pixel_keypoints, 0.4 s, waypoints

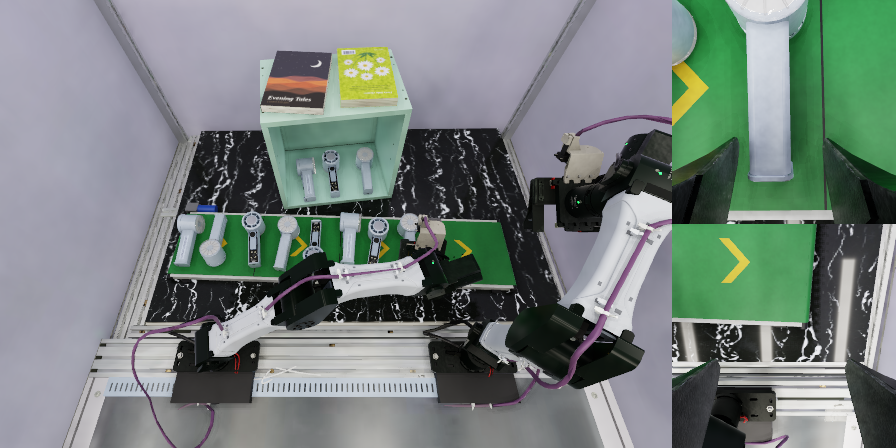R 438 1 665, 1 3 100, 100 -1 -1, 87. L 209 96 861, 5 -38 92, 100 5 -3, 57. Camera 853, -1 -51 -86

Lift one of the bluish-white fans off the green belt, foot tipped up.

R753497502683500501735500502 L583590521581554520568554518
